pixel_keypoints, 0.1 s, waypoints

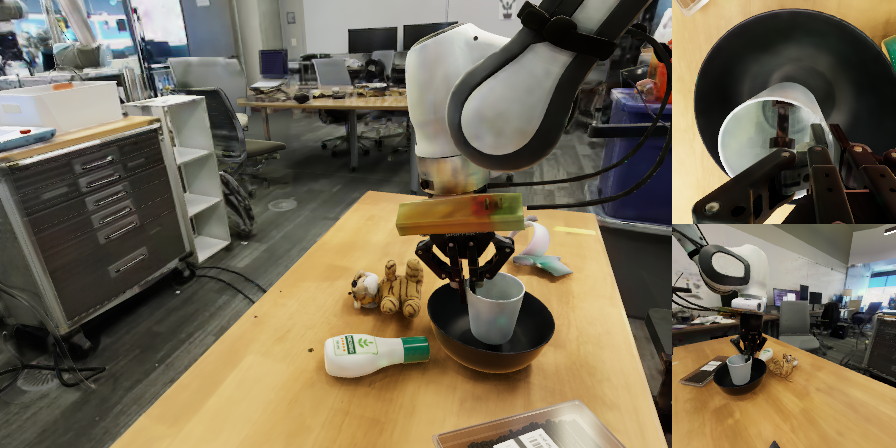R 191 100 576, 23 90 38, -91 6 40, 5. Camera 433, -5 -90 -42

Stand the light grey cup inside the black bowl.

R619505510633617511619616507
